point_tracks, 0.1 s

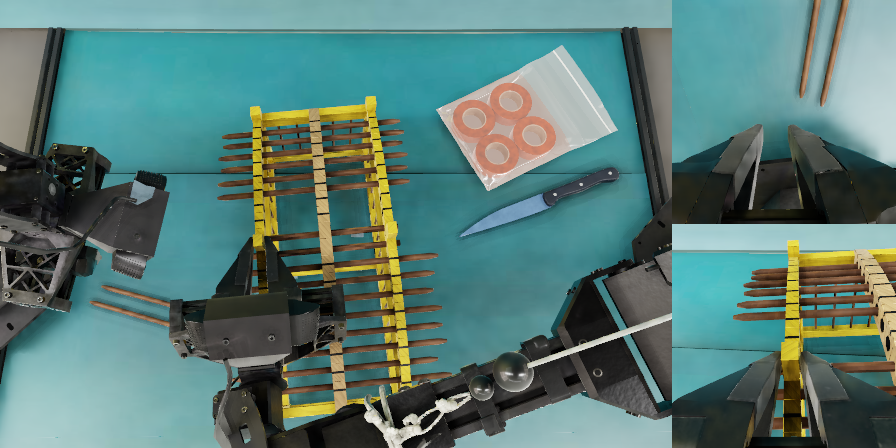R -75 23 521, -11 -81 58, 99 -9 7, 9. L -254 24 571, 3 31 95, -13 94 -30, 13. Camera 694, -1 -29 -96
0: (263.2, 365.8, 0.452)
1: (244.2, 248.6, 0.520)
2: (274.3, 246.0, 0.522)
10: (34.4, 209.4, 0.457)
11: (94.3, 261.9, 0.566)
12: (102.6, 232.2, 0.576)

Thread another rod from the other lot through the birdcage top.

0: (263.9, 366.3, 0.465)
1: (251.4, 251.9, 0.535)
2: (271.4, 250.0, 0.536)
10: (20.6, 245.8, 0.492)
11: (77.4, 288.3, 0.601)
12: (90.0, 257.6, 0.612)
